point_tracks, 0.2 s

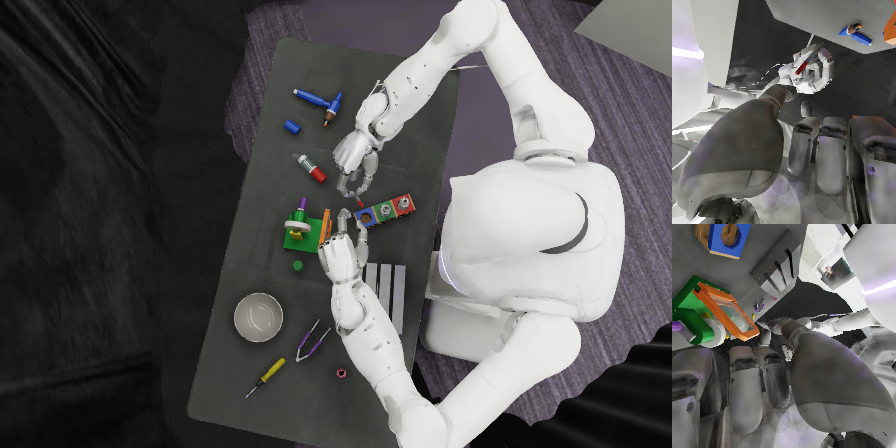R 52 -77 1271, 9 86 50, 99 -14 7, 4, tips -44 -82 193, -44 -94 190, -28 -72 101, -7 -73 95, 13 -82 86. L 44 -11 1179, 22 -74 63, -77 -53 -35, 19, tips -45 76 193, -45 104 193, -26 75 101, -7 77 96, 12 80 85. Camera 1402, 0 -21 -98
0: (352.3, 152.2, 1.212)
1: (351.1, 195.4, 1.271)
2: (360.1, 194.1, 1.272)
3: (-0.044, -0.082, 0.193)
4: (-0.044, -0.094, 0.190)
5: (-0.028, -0.072, 0.101)
6: (-0.007, -0.073, 0.095)
7: (0.013, -0.082, 0.086)
10: (343.4, 258.2, 1.104)
11: (347.7, 215.4, 1.172)
12: (359.8, 223.8, 1.186)
13: (-0.045, 0.076, 0.193)
14: (-0.045, 0.104, 0.193)
15: (-0.026, 0.075, 0.101)
16: (-0.007, 0.077, 0.096)
17: (0.012, 0.080, 0.085)

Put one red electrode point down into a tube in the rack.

0: (349.7, 153.9, 1.206)
1: (349.8, 197.9, 1.261)
2: (357.4, 196.9, 1.262)
4: (-0.044, -0.095, 0.190)
10: (343.4, 258.3, 1.104)
11: (347.7, 215.5, 1.173)
12: (359.6, 223.8, 1.186)
